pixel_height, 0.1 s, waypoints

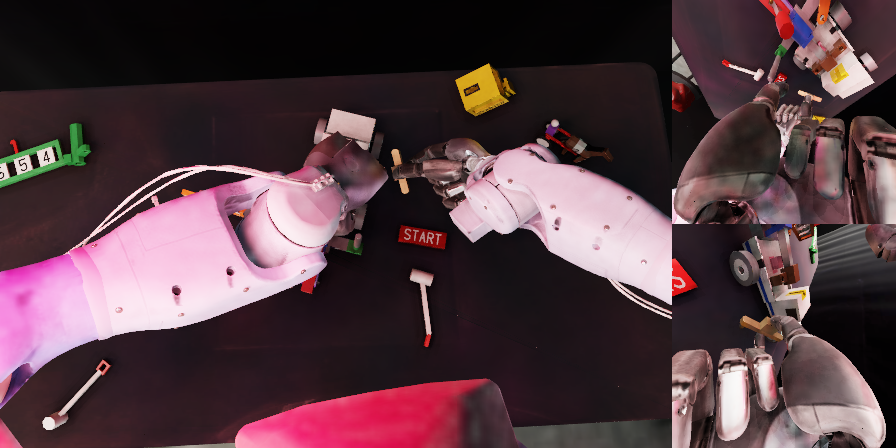R 104 879 267, -84 54 -6, -48 -79 -39, 22, tips -50 -73 198, -47 -104 198, -28 -75 101, -8 -76 93, 11 -84 84. L 24 770 192, -2 100 1, 37 0 93, 33, tips -49 74 196, -47 116 195, -28 79 97, -7 80 91, 12 87 82. Camera 946, 0 98 20, 100 0 0

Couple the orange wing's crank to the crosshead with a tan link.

R402186071488522521478 L370202166499499497503t500500500i500500500m500500500r500500500
